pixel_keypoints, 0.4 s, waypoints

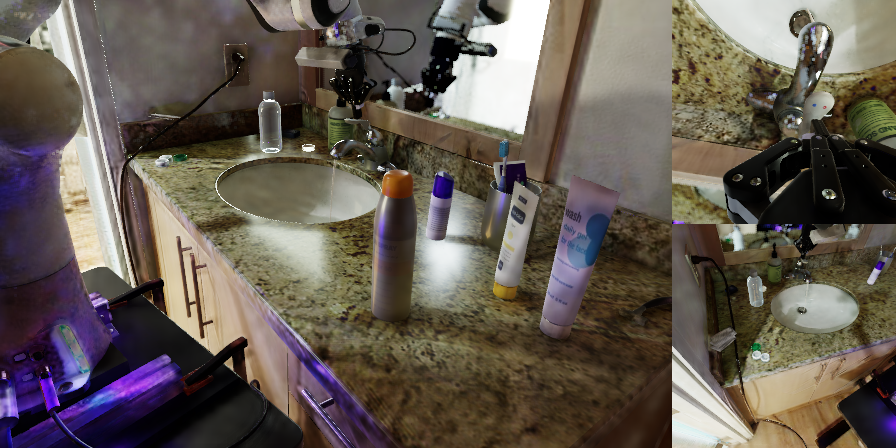R 51 -262 1077, 19 79 59, -72 -29 62, 1. Camera 377, 1 -90 -44

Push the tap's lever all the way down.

R508270496520346496515344492
